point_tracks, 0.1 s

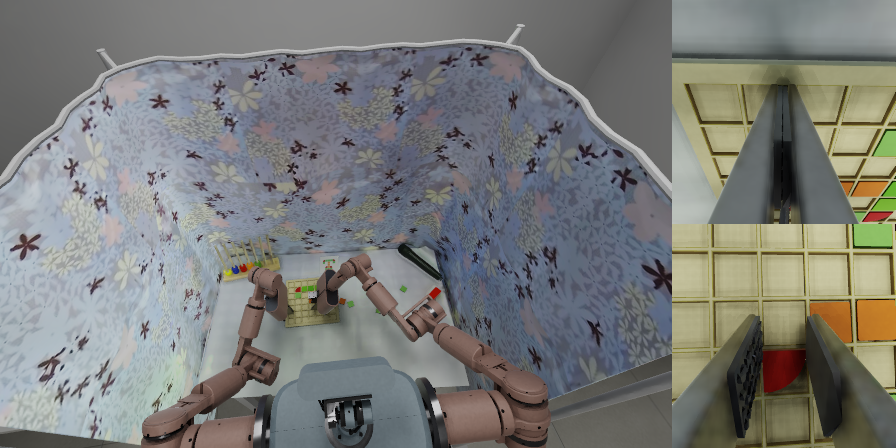R -90 341 1278, -40 56 72, -7 -81 59, 23. L -194 367 1266, 24 60 76, -10 -76 64, 0. Camera 1220, -3 -64 -77
0: (325.4, 293.3, 1.191)
1: (314.9, 309.4, 1.265)
2: (314.6, 299.7, 1.291)
10: (278.7, 299.7, 1.175)
11: (289.8, 309.2, 1.272)
12: (289.8, 313.8, 1.260)

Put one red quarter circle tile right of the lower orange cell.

0: (325.8, 293.5, 1.192)
1: (315.4, 308.5, 1.269)
2: (315.1, 301.3, 1.288)
10: (278.7, 299.7, 1.175)
11: (289.8, 309.3, 1.272)
12: (289.8, 313.8, 1.260)
